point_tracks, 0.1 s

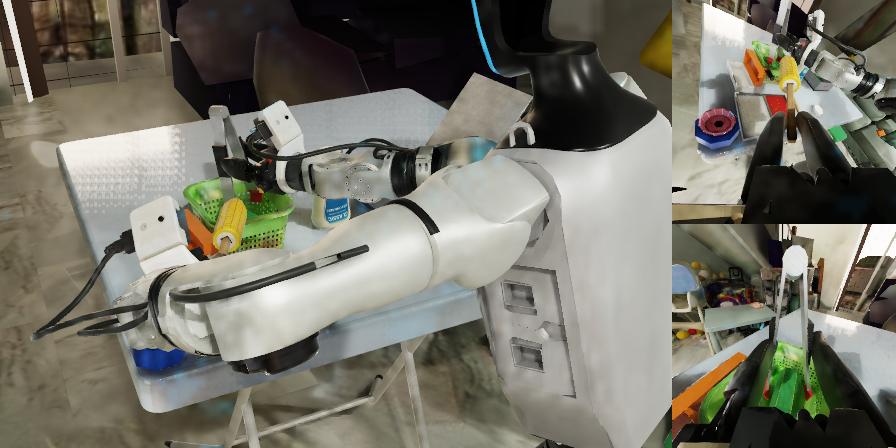R -141 -88 1090, -83 -16 53, 54 -45 71, 44. L -127 47 812, 17 -15 97, 90 -39 -21, 9. Camera 571, 0 -87 -48
0: (304.9, 172.4, 1.026)
1: (221.6, 170.7, 1.068)
2: (250.2, 153.0, 1.113)
10: (173.4, 296.1, 0.696)
11: (227.6, 263.2, 0.809)
12: (203.9, 273.4, 0.816)

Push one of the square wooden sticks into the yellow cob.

0: (304.7, 173.1, 1.026)
1: (219.8, 172.6, 1.064)
2: (250.6, 153.1, 1.114)
10: (173.3, 295.9, 0.695)
11: (223.7, 264.6, 0.810)
12: (207.3, 271.7, 0.815)
